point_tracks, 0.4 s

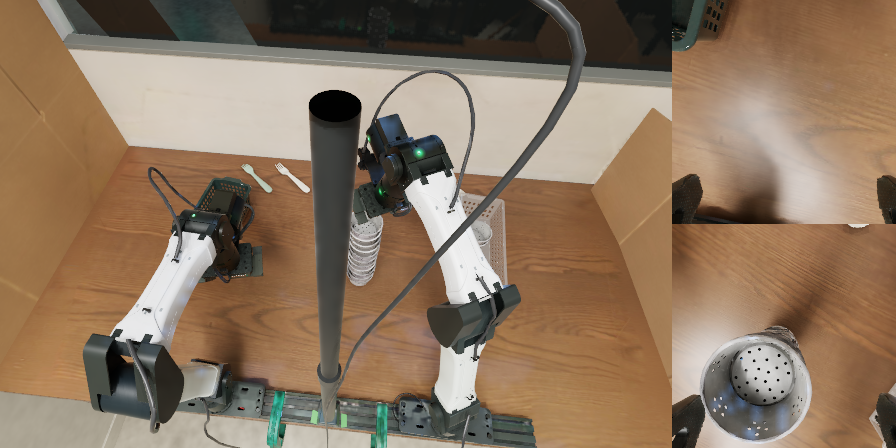R 88 -33 774, -15 26 95, 93 -30 22, 91. L -230 111 830, -5 42 90, 99 -10 10, 92. Camera 930, 2 -56 -83
0: (394.0, 188.1, 0.660)
1: (353.3, 215.9, 0.762)
2: (400.4, 200.9, 0.786)
10: (222.8, 254.3, 0.722)
11: (259.8, 269.8, 0.836)
12: (209.8, 275.4, 0.825)

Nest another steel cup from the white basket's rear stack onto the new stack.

0: (436.1, 177.3, 0.690)
1: (399.8, 190.9, 0.813)
2: (449.9, 203.5, 0.800)
